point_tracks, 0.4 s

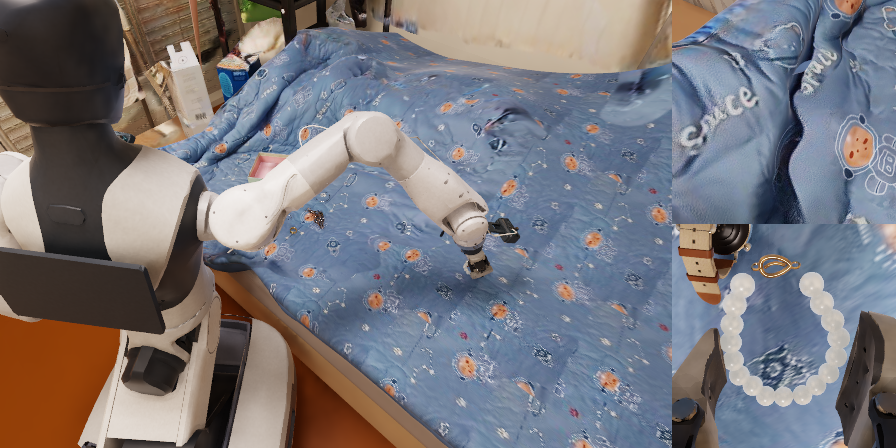R 393 117 1094, 39 55 74, 22 73 -65, 55. L -604 -212 1280, 23 -52 82, 97 18 -16, 126. Camera 1012, 0 -66 -75
0: (471.0, 244.0, 1.005)
1: (470.9, 255.3, 1.118)
2: (483.0, 276.8, 1.070)
10: (126.6, 174.3, 1.182)
11: (171.5, 162.5, 1.269)
12: (131.4, 155.5, 1.292)

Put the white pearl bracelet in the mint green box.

0: (452.7, 216.0, 1.070)
1: (454.2, 229.9, 1.181)
2: (464.5, 243.1, 1.147)
